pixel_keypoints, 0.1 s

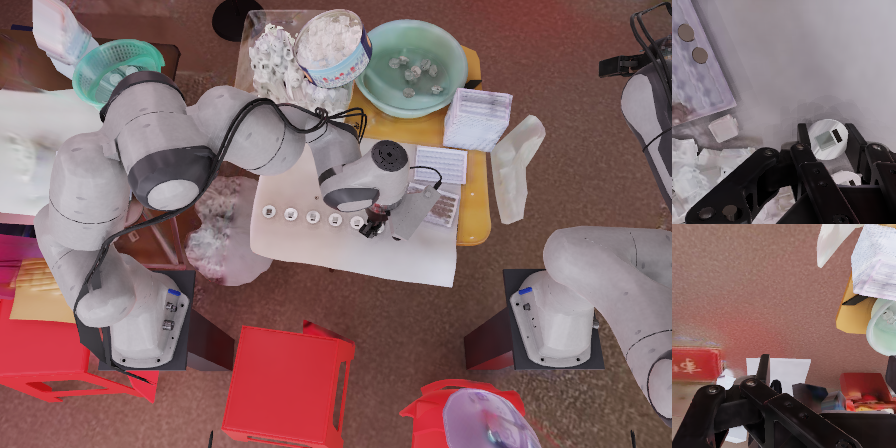R 548 -289 979, -1 -14 99, -100 3 0, 87. L 103 6 1273, 1 39 92, -60 74 -31, 32. Camera 1217, -2 -36 -93

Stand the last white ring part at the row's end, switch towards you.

L545471501540504506544496498
